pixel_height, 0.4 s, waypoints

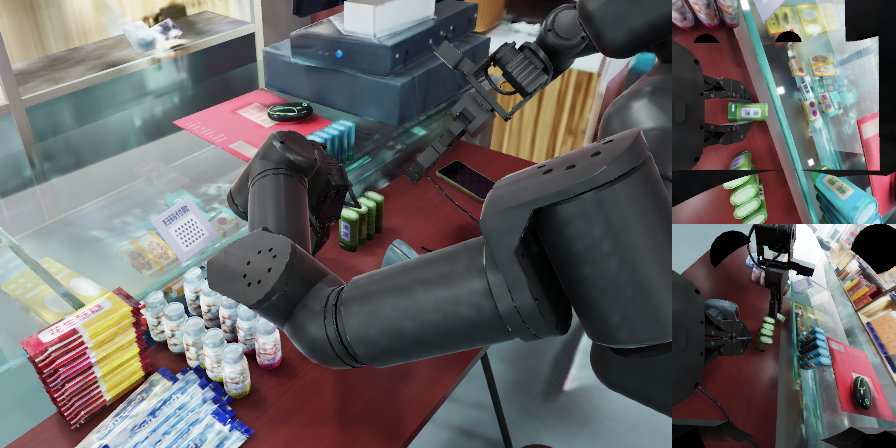R 141 565 971, -66 74 -12, 36 45 82, 0. L -68 669 874, -20 93 32, 85 1 52, 39. Camera 694, 0 57 82, 100 0 0

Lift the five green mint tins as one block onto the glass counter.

R414175129501500500500 L303256039500527500489
